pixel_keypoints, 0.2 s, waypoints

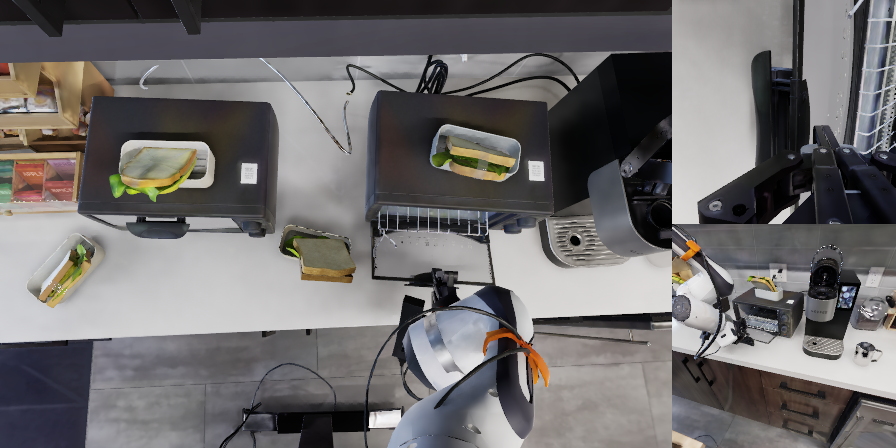R 214 105 884, 2 -51 86, 8 -86 -51, 1. Camera 963, 3 -21 -98

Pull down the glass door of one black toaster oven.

R607644523596587517598579520
